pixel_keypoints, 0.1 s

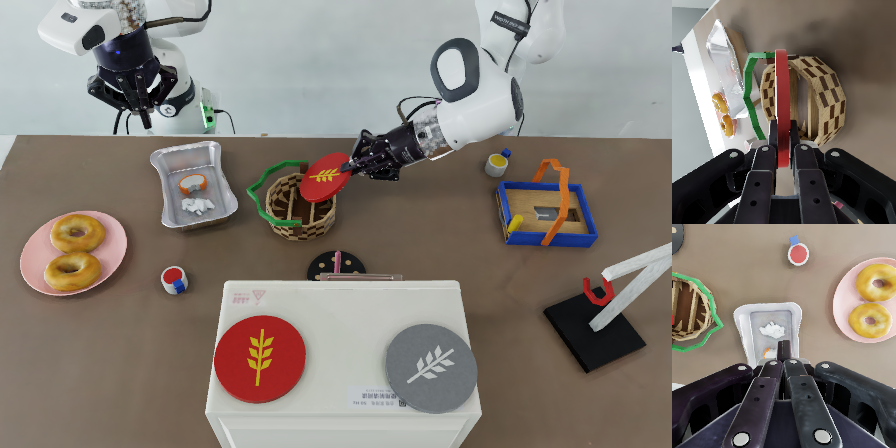R -294 -162 808, -3 60 80, -97 18 -17, 0. L 25 -109 1042, -80 29 53, 59 56 58, 11. Camera 887, 3 -59 -80

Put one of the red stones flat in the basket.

R289244500318343500305345500 L566386493515425486510416491
